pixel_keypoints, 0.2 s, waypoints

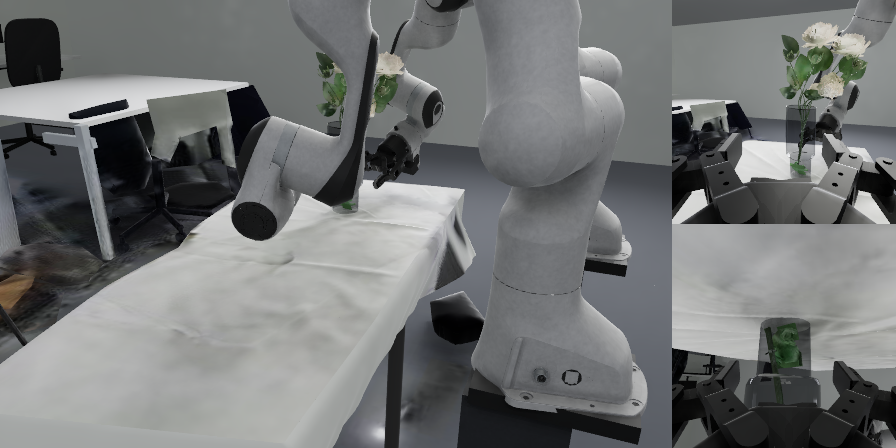R 72 -113 1604, -64 67 -38, 68 26 -68, 85. L -77 -139 1182, 13 -42 90, 99 5 -12, 72. Camera 526, 1 -94 -35

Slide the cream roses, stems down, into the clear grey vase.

R566373512525408513553420513 L448425501483395501440392500
